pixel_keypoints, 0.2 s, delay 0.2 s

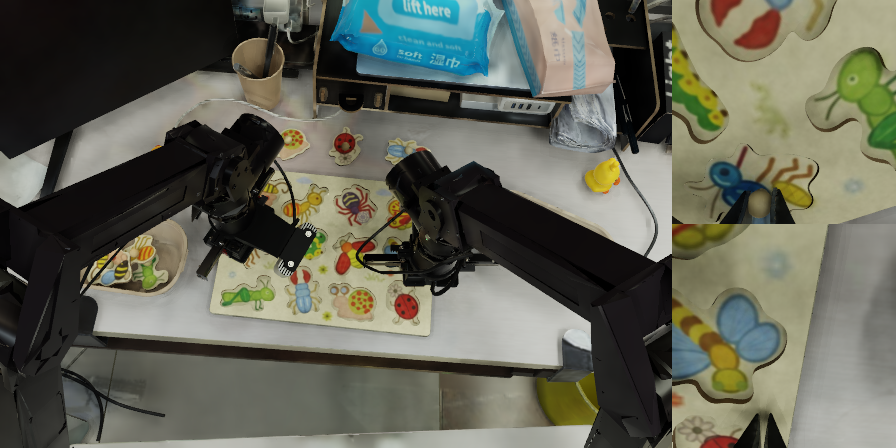R 120 76 877, -2 41 91, 100 0 2, 0. L -124 25 893, 4 39 92, -49 81 -32, 12. Camera 850, 2 -40 -91

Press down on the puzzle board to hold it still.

R602543510582595507597594507 L395472502403545499420507504
